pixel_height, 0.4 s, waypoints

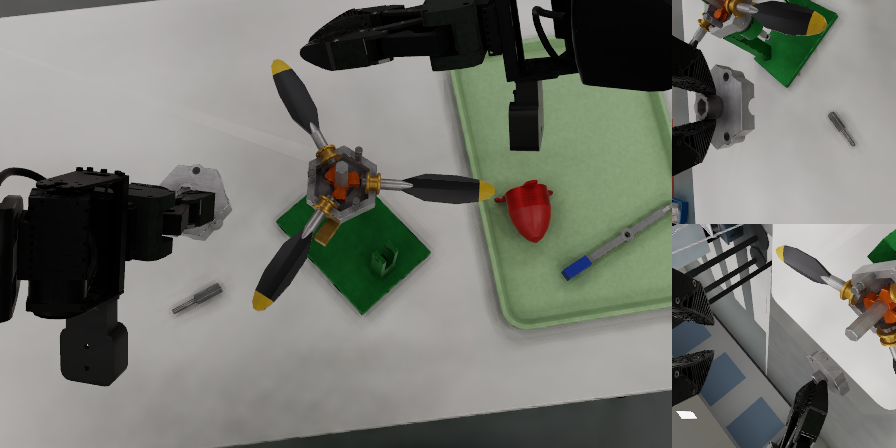R -22 767 408, -93 36 5, -28 -61 -74, 25. L -154 859 284, 20 88 44, -98 14 17, 24. Camera 1082, 0 96 29, 100 0 0

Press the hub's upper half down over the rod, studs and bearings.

R313043315500500500501 L333149282510544512487
